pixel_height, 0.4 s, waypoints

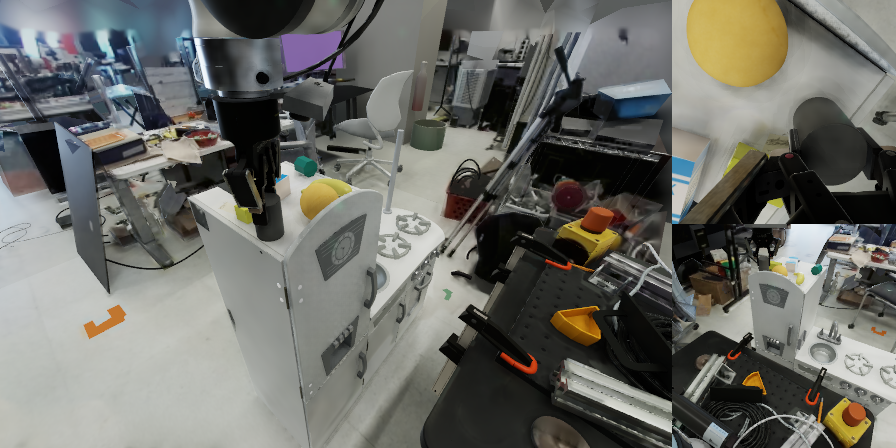R -108 220 356, 0 100 0, -10 0 -100, 45. Camera 367, 0 57 82, 100 0 0

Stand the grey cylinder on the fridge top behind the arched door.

R266210147500499500523
